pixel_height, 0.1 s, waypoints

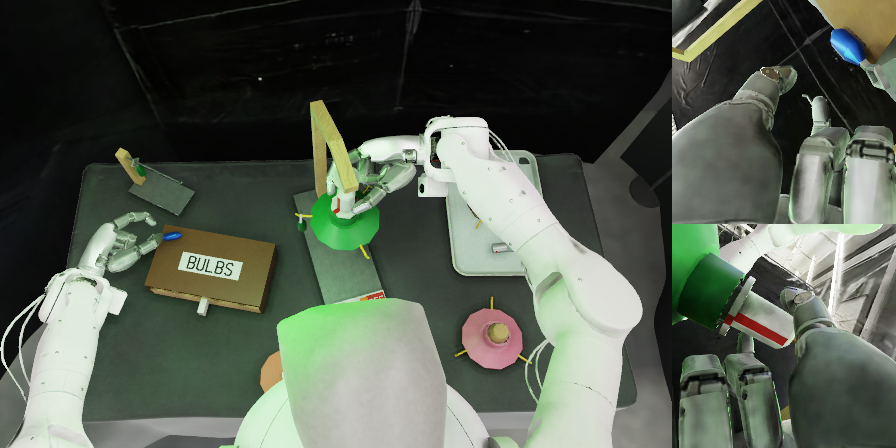R 20 843 411, -61 31 -73, 71 -20 -68, 46, tips -52 -67 200, -49 -123 200, -26 -78 97, -6 -80 91, 13 -86 81. L -365 1049 440, 82 39 43, -53 21 82, 28, tips -45 78 195, -45 114 195, -25 79 97, -4 81 92, 15 86 82. Camera 1169, 0 92 40, 100 0 0

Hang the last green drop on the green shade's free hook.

R347199326500501500502t500499500i500501500m500500500l500500500 L165226120499506508502t500501500i500499500m500500500l500500500
